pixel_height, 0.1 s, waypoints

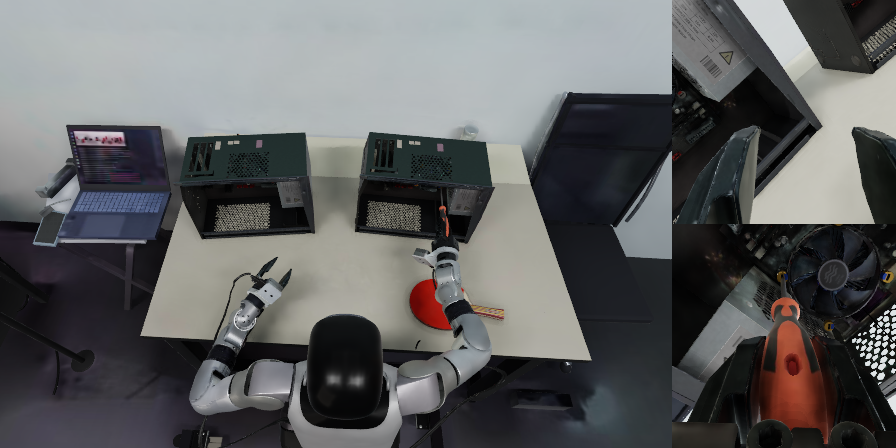R 304 882 614, 9 2 100, -64 -77 8, 22. L -135 923 500, 52 0 86, 70 57 -43, 45. Camera 1047, 1 82 57, 100 -1 0

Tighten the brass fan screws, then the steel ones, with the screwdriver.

R444223167504500539478 L282266124500501501501
